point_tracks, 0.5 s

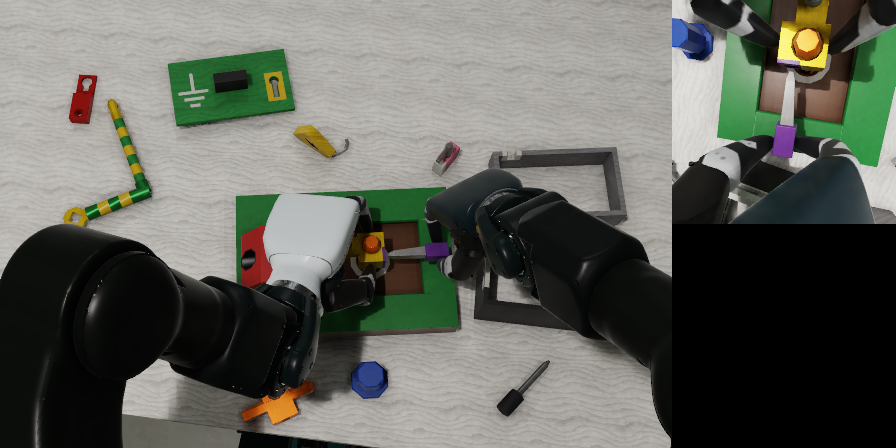R 111 32 973, -20 48 86, -19 -87 45, 15, tips -7 75 198, 0 109 196, -12 80 139, -35 88 135, -57 99 133. L 34 27 962, 51 26 82, 0 -95 31, 32, tips -16 80 183, -7 165 173, 5 111 123, 28 117 119, 51 127 115. Camera 1006, 0 -33 -94
0: (475.2, 197.6, 0.870)
1: (442.6, 267.8, 0.965)
2: (434.9, 239.3, 0.980)
3: (-0.007, 0.075, 0.198)
4: (0.000, 0.109, 0.196)
5: (-0.012, 0.080, 0.139)
6: (-0.035, 0.088, 0.135)
7: (-0.057, 0.099, 0.133)
10: (308.4, 218.8, 0.864)
11: (367.7, 225.8, 0.970)
12: (368.3, 272.5, 0.954)
13: (-0.016, 0.080, 0.183)
14: (-0.007, 0.165, 0.173)
15: (0.005, 0.111, 0.123)
16: (0.028, 0.117, 0.119)
17: (0.051, 0.127, 0.115)

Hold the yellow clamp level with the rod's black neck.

0: (465.9, 197.8, 0.870)
1: (433.0, 262.1, 0.968)
2: (428.7, 245.7, 0.977)
3: (-0.007, 0.075, 0.199)
10: (308.3, 218.8, 0.864)
11: (367.8, 239.9, 0.965)
12: (368.1, 257.8, 0.959)
